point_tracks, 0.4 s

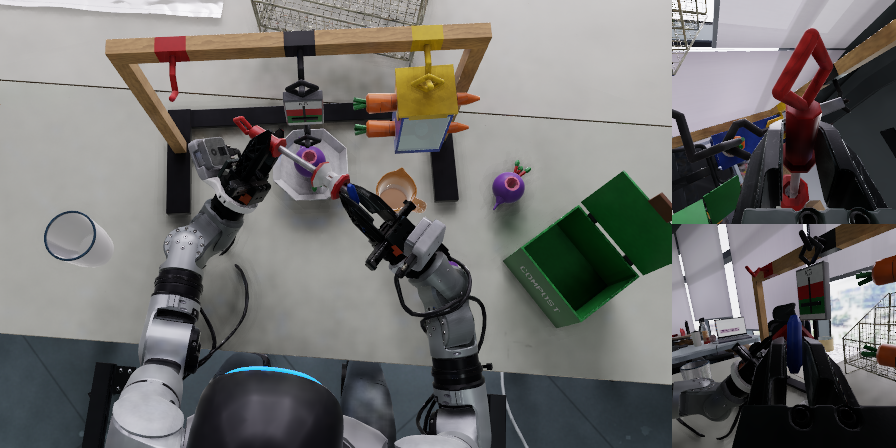R 18 -36 771, -70 -68 -19, 62 -72 31, 9. L -82 -112 808, 53 -71 -45, -48 19 -86, 18. Camera 927, 0 -25 -97
0: (416.6, 260.2, 0.795)
1: (343.1, 203.1, 0.767)
2: (357.7, 186.2, 0.776)
10: (229.6, 204.7, 0.862)
11: (263.7, 137.9, 0.792)
12: (280.3, 136.0, 0.824)

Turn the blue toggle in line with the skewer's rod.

0: (427.9, 255.8, 0.759)
1: (345.7, 200.6, 0.770)
2: (355.6, 189.2, 0.776)
10: (230.1, 205.2, 0.863)
11: (268.9, 138.2, 0.800)
12: (277.8, 137.2, 0.818)
